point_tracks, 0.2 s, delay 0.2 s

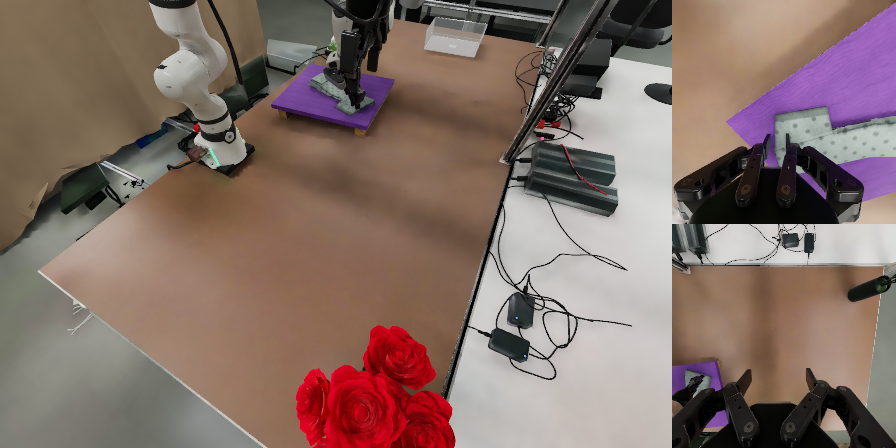R 54 -292 565, 0 60 80, -49 70 -52, 90. L 82 -508 1176, 18 48 86, -55 -67 49, 30. Camera 779, -2 -58 -81
0: (367.8, 8.6, 0.469)
1: (373.6, 69.5, 0.593)
2: (349.9, 92.8, 0.536)
10: (351.7, 77.6, 1.073)
11: (351.9, 101.4, 1.188)
12: (358.8, 106.8, 1.163)

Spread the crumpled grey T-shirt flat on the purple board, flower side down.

10: (350.9, 82.6, 1.083)
11: (353.5, 107.2, 1.191)
12: (356.3, 109.4, 1.181)
